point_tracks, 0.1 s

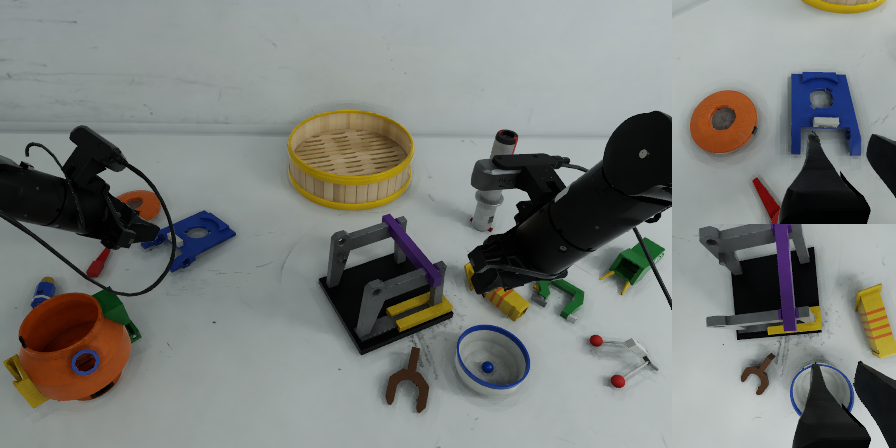R 174 60 530, -30 49 82, 92 -9 39, 32. L -264 -1 646, 43 21 88, 76 45 -47, 43. Camera 515, 1 -74 -67
0: (570.3, 225.4, 0.432)
1: (475.4, 281.8, 0.520)
2: (512.5, 275.6, 0.540)
10: (55.5, 201.5, 0.540)
11: (153.1, 234.3, 0.631)
12: (126.6, 213.3, 0.661)

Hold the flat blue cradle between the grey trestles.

0: (580.2, 232.9, 0.431)
1: (481.0, 285.7, 0.519)
2: (518.4, 280.3, 0.540)
10: (57.7, 201.5, 0.541)
11: (155.5, 234.7, 0.631)
12: (129.0, 213.2, 0.661)
